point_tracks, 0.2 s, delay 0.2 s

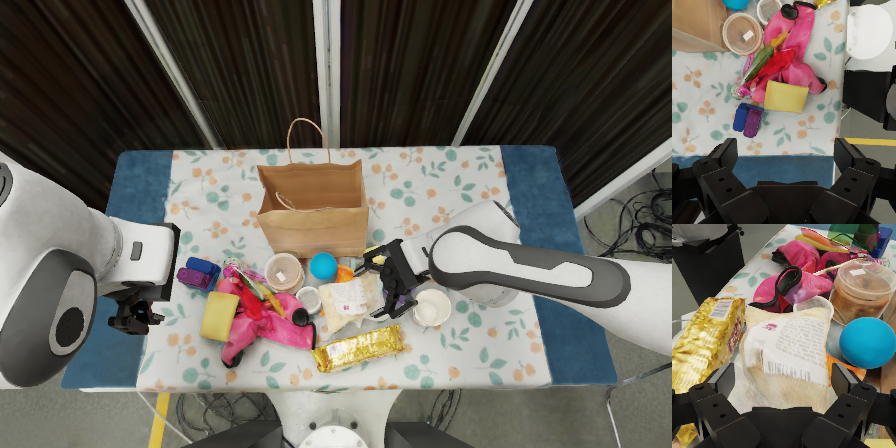R 63 150 833, -71 51 48, -37 -86 36, 85. L -267 98 595, 3 36 93, 0 93 -36, 85. Camera 896, -3 -38 -92
0: (410.3, 268.5, 0.775)
1: (375.4, 317.0, 0.815)
2: (355.9, 272.1, 0.852)
10: (117.9, 267.4, 0.484)
11: (155.8, 322.8, 0.576)
12: (166.9, 254.8, 0.614)

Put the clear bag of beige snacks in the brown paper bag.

0: (407.6, 269.1, 0.780)
1: (369.3, 308.4, 0.827)
2: (357.5, 280.8, 0.850)
